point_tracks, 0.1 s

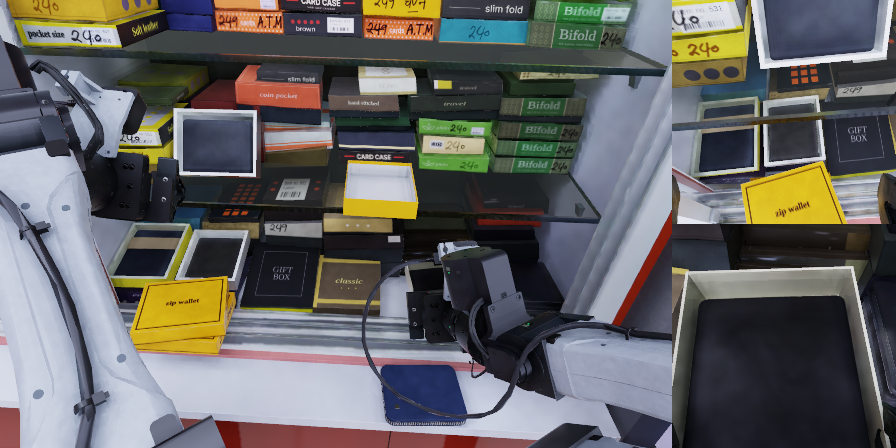R 170 120 651, -1 -5 100, 100 -9 1, 92. L -237 -43 501, 5 -2 100, 99 10 -5, 98. Camera 538, 2 -83 -55
0: (471.5, 323.9, 0.532)
1: (409.7, 305.1, 0.651)
2: (481.7, 298.5, 0.652)
10: (67.5, 179.7, 0.381)
11: (185.3, 192.8, 0.498)
12: (88.7, 183.1, 0.504)

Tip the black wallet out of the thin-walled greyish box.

0: (488.1, 328.8, 0.500)
1: (424.4, 334.5, 0.615)
2: (488.0, 302.4, 0.624)
10: (67.6, 179.7, 0.381)
11: (185.3, 192.8, 0.498)
12: (88.8, 183.2, 0.504)
